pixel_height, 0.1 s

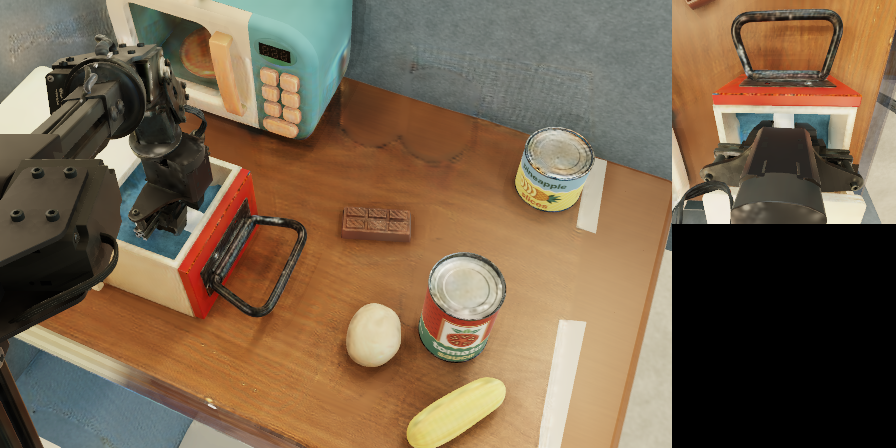R -135 523 367, 1 100 2, -39 2 -92, 19. Camera 593, 0 83 56, 100 0 0

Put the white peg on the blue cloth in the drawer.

R175216064500500501513
